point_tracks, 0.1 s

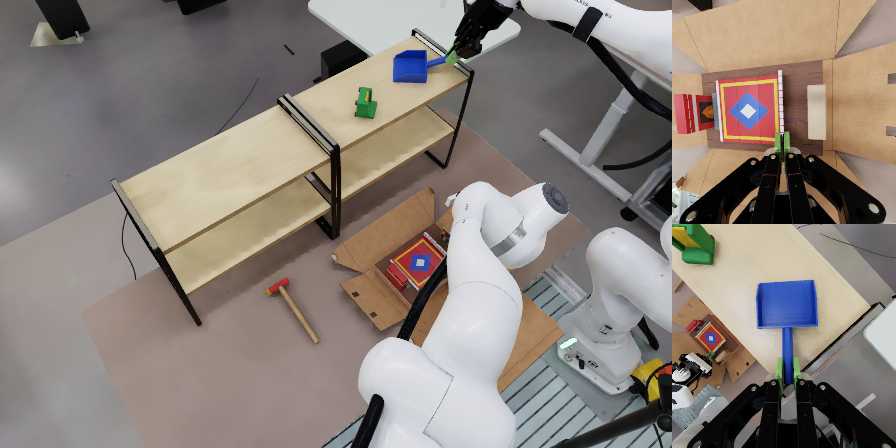R 268 -387 1158, -43 47 77, 8 -83 55, 16. L 285 81 1231, -38 37 85, 77 -38 51, 5. Camera 1150, 0 -54 -84
0: (486.2, 16.0, 1.065)
1: (452.2, 61.9, 1.148)
2: (451.4, 51.9, 1.168)
10: (482.3, 240.3, 1.129)
11: (454.8, 255.0, 1.237)
12: (448.2, 259.2, 1.224)

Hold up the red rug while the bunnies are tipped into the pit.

0: (486.8, 16.6, 1.068)
1: (452.7, 60.1, 1.155)
2: (452.2, 54.5, 1.166)
10: (481.4, 239.3, 1.130)
11: (453.3, 254.2, 1.237)
12: (448.0, 257.6, 1.226)
